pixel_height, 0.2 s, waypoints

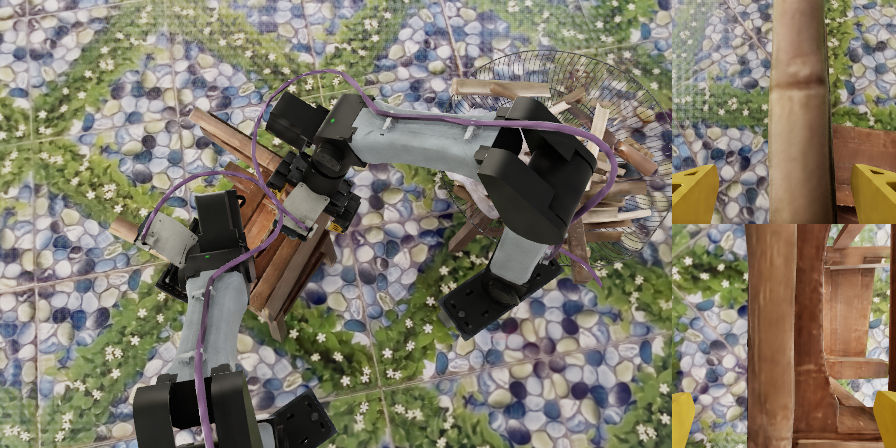R -48 832 271, -30 92 -23, -87 -17 46, 89. L -254 838 190, -64 74 21, 40 9 91, 65. Camera 1348, 0 96 28, 100 0 0

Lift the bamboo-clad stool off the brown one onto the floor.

R299215491502503503499 L171250496504505499499
